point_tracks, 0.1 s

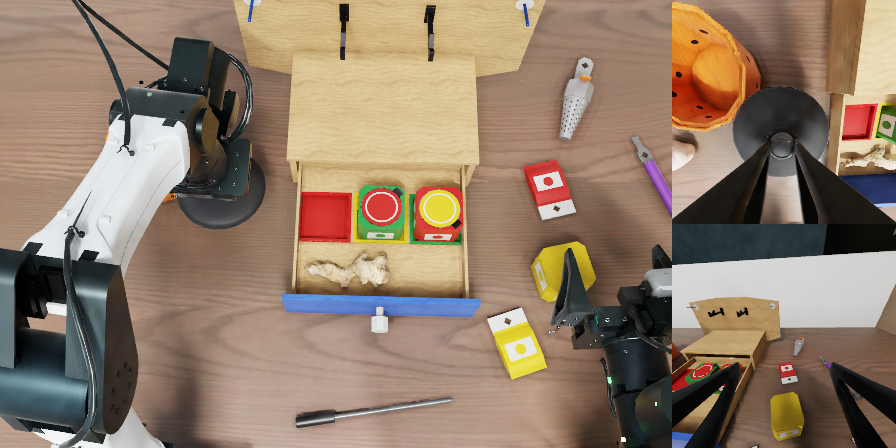R 293 37 751, -4 -91 42, 100 -3 2, 91. L -147 -53 887, 3 16 99, 100 7 -4, 25. Camera 915, -2 -35 -94
0: (638.8, 371.7, 0.701)
1: (561.8, 260.6, 0.750)
2: (666.0, 256.9, 0.752)
10: (196.9, 156.9, 0.768)
11: (236.0, 182.6, 0.886)
12: (200.3, 180.2, 0.888)

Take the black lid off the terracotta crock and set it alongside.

0: (638.8, 371.7, 0.701)
1: (561.9, 260.5, 0.749)
2: (666.0, 256.8, 0.752)
10: (208.1, 172.0, 0.786)
11: (237.2, 194.2, 0.904)
12: (221.8, 192.3, 0.906)
